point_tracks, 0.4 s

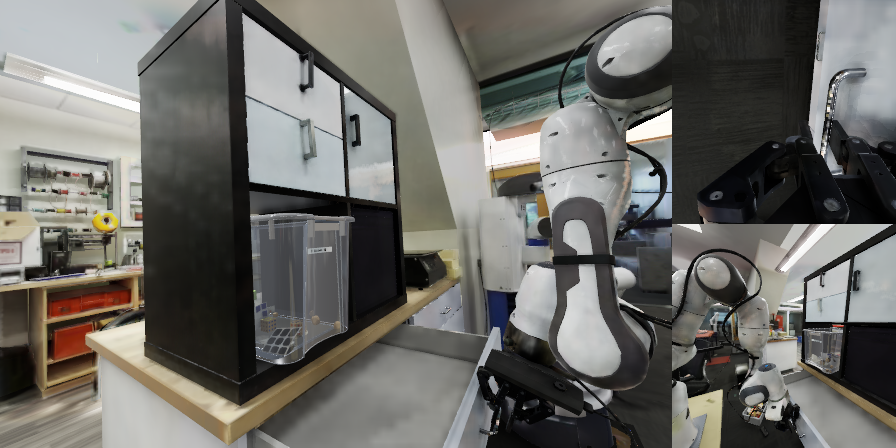R 341 402 563, -15 96 23, -79 -26 56, 22. Camera 284, -6 -100 4
0: (519.9, 370.9, 0.536)
1: (513.9, 426.9, 0.551)
2: (490.8, 413.5, 0.575)

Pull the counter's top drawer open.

0: (528.0, 376.4, 0.526)
1: (514.1, 428.7, 0.551)
2: (492.6, 413.8, 0.573)
